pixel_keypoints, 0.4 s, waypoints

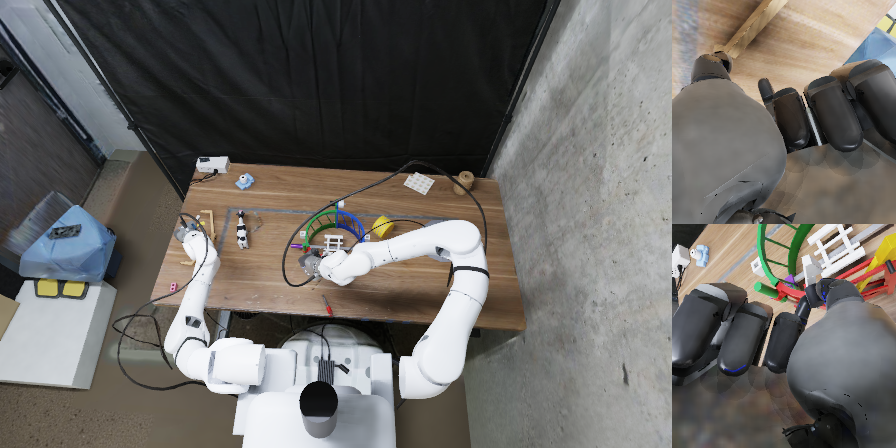R -45 127 1304, 24 -48 84, 93 -14 -34, 11, tips -67 -153 227, -66 -171 227, -31 -138 134, -12 -143 127, 7 -146 125. L -547 62 1488, 6 52 85, -87 -40 30, 35, tips -54 148 220, -53 193 221, -18 147 127, 0 153 117, 17 159 112. Camera 1378, 1 -51 -86

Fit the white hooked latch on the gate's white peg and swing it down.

R487583499489554499494555505t500500500i500500500l500500500 L357500500362517501374528499t500500500i500499500r500500500
